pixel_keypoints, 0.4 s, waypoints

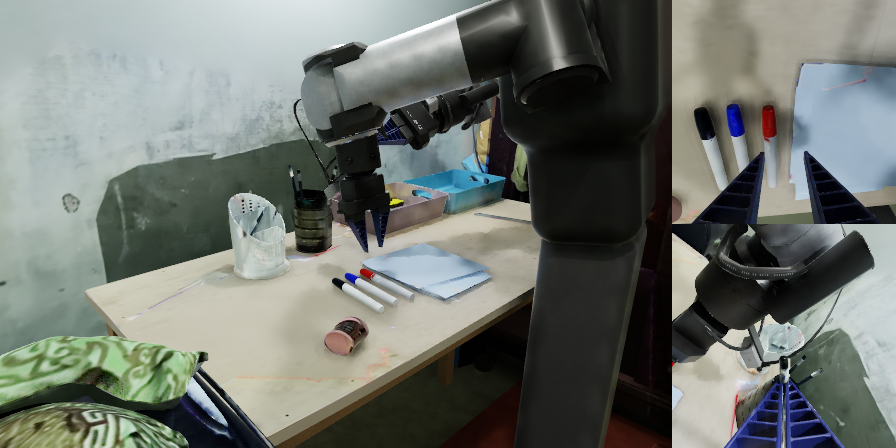R 87 -187 1099, -83 40 -40, -53 -80 29, 5. L 76 44 1020, 14 96 23, 78 -25 57, 38. Camera 435, -1 -95 -32

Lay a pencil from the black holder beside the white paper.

R603362489569403493566392484 L528385521548453545530472543
